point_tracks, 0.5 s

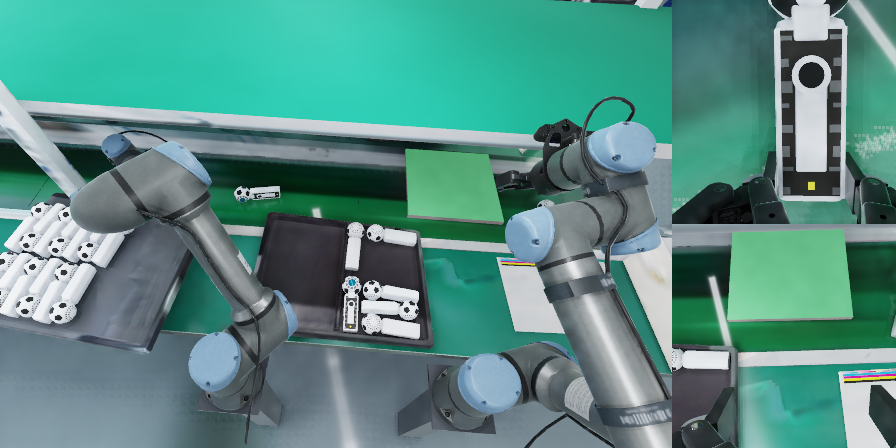R 426 -81 821, 1 10 99, 100 8 -2, 87. L -620 -109 1307, 7 39 92, 91 35 -22, 43. Camera 1039, 2 -57 -82
0: (549.7, 177.2, 0.702)
1: (496.1, 187.3, 0.822)
2: (542.4, 191.0, 0.820)
10: (150.7, 178.2, 1.197)
11: (175.6, 197.4, 1.301)
12: (161.9, 191.8, 1.314)

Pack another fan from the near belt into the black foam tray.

0: (549.8, 177.1, 0.702)
1: (496.1, 187.3, 0.822)
2: (542.4, 191.0, 0.820)
10: (146.9, 173.7, 1.175)
11: (169.9, 189.6, 1.286)
12: (165.0, 187.6, 1.291)
